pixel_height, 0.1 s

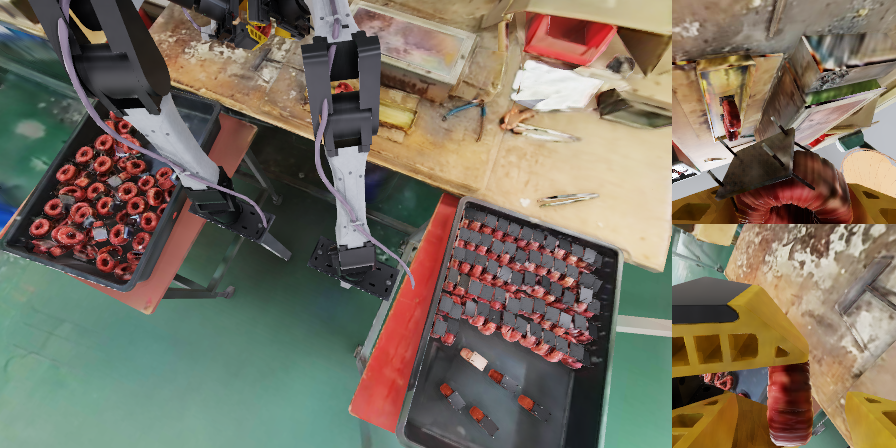R -159 459 584, -72 62 30, 69 66 29, 54. L -174 466 589, 74 64 21, 6 -37 93, 49. Camera 654, -1 96 26, 100 1 0

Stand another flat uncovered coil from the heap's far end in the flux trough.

R266028188498500500500 L262026188500500500456
